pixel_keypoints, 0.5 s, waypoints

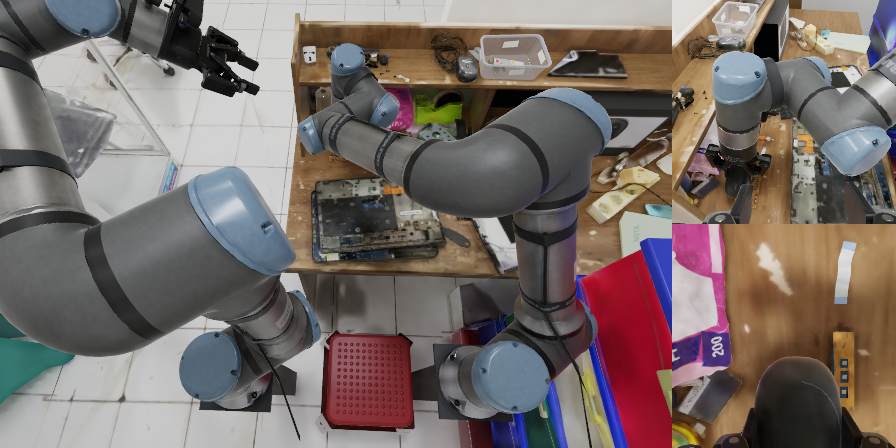R 30 -267 1066, 1 30 95, 0 95 -30, 55. L -161 -289 697, 79 19 58, 12 89 -44, 66. Camera 908, -1 -44 -90

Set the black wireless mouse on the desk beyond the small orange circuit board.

R506344560506368549506384559 L357239500420304502419261498
